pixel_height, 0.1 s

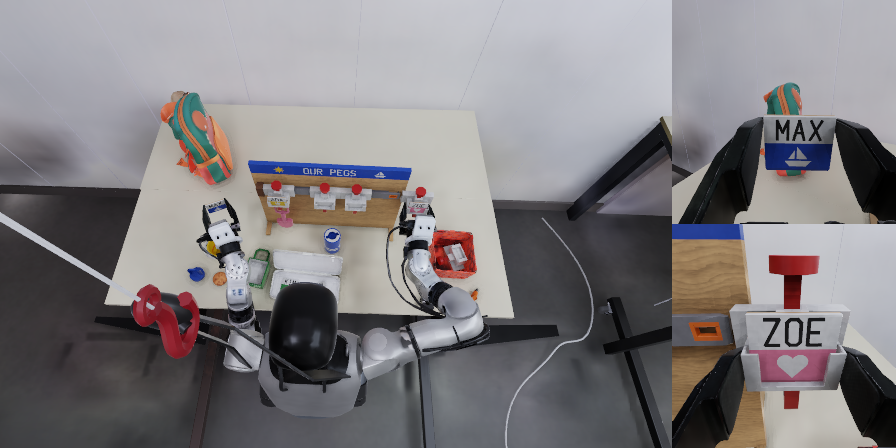R 224 856 491, 6 0 100, 100 1 -6, 56. L -297 811 466, -37 -23 90, 92 0 38, 47. Camera 1069, 1 89 46, 100 -1 0

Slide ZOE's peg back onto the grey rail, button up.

R416207212500500500459 L216206258500500500455
